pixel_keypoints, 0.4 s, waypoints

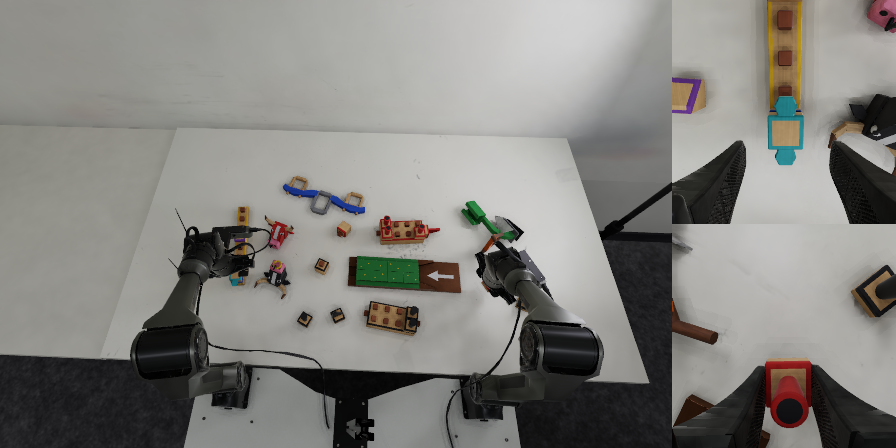R 419 159 986, 26 34 90, 42 80 -43, 31. L -276 126 974, 1 36 93, 100 -5 1, 60. Camera 996, -1 -48 -88

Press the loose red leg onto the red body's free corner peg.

R641511491629521491635526508 L383553500411569500384572500
